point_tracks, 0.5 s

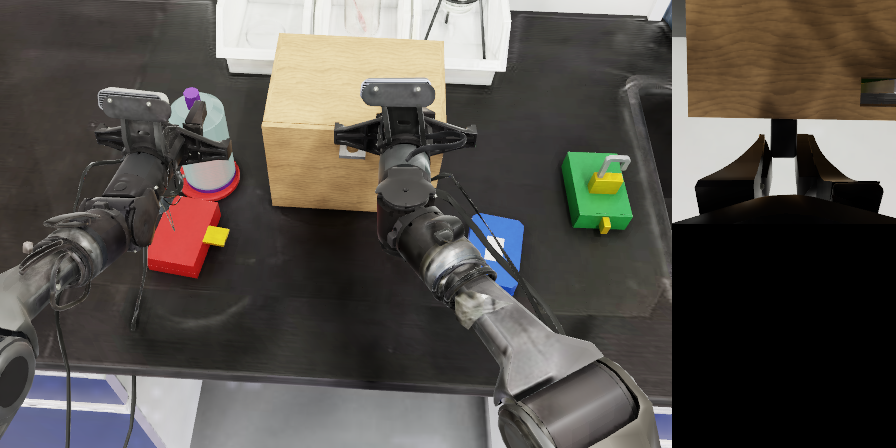R 88 -151 841, 7 -65 75, -100 -5 5, 15. L -204 -152 865, 15 -68 72, -99 -13 9, 36. Camera 816, 0 -57 -82
0: (405.9, 159.9, 0.750)
1: (418.8, 106.0, 0.840)
2: (391.1, 105.0, 0.841)
10: (148.2, 164.4, 0.779)
11: (160.4, 106.0, 0.868)
12: (201.5, 110.7, 0.863)

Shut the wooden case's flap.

0: (405.9, 158.2, 0.750)
1: (428.4, 104.7, 0.839)
2: (381.1, 102.2, 0.841)
10: (148.2, 164.5, 0.779)
11: (160.4, 106.1, 0.868)
12: (201.4, 110.8, 0.863)
